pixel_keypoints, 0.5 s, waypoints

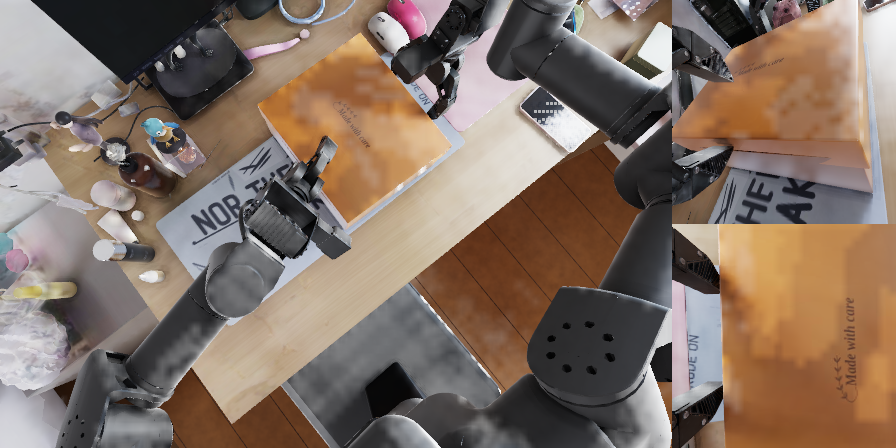R 152 -266 832, -22 28 93, -60 -80 10, 101. L -43 -136 763, 17 -59 79, -69 50 52, 79. Camera 898, 0 -12 -99

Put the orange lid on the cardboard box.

R587274543579358536547299535 L468447538469420530499380534
